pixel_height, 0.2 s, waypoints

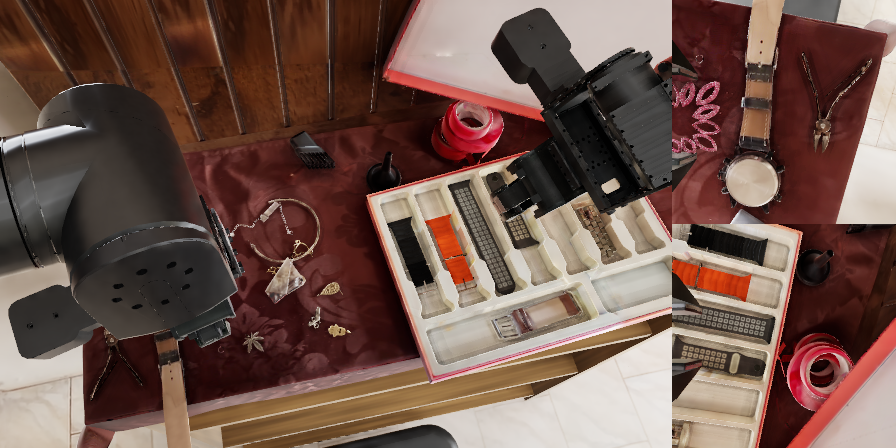R 195 541 288, -11 97 22, 88 0 47, 34. L -140 590 188, -6 99 15, -40 -16 90, 54. Camera 627, 0 90 43, 100 0 0

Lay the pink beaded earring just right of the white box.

R519199085500501500501 L211212058501500501484
